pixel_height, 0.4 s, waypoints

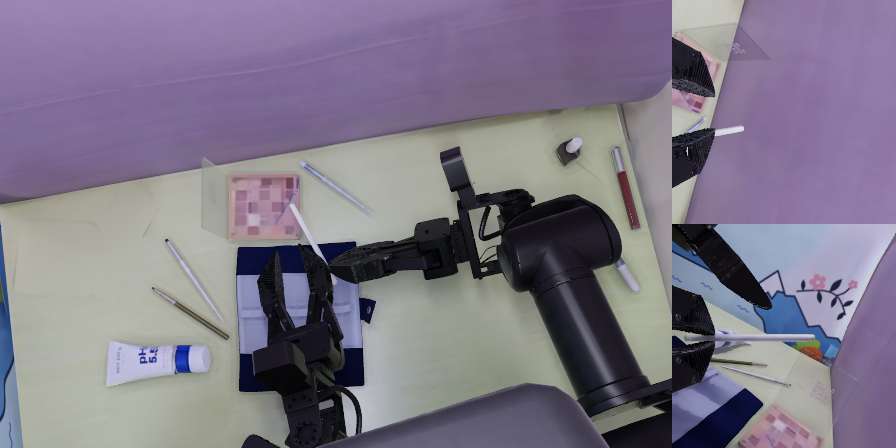R 1 992 128, -96 24 -17, 13 85 50, 7. L -61 949 141, -18 36 92, 93 -24 27, 31. Camera 1127, 0 98 19, 100 0 0

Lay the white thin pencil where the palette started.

R325277137493506504493 L290255178500500500501
